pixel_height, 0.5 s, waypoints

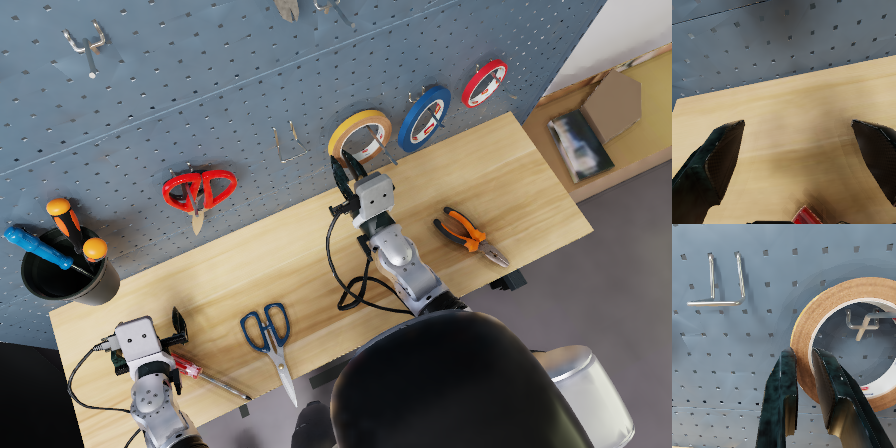R 7 618 317, -47 -10 88, 88 -1 47, 17. L -312 770 94, -35 52 78, 93 16 32, 82. Camera 821, 0 94 33, 100 0 0

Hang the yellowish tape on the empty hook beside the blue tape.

R344156199501500501483 L150322051
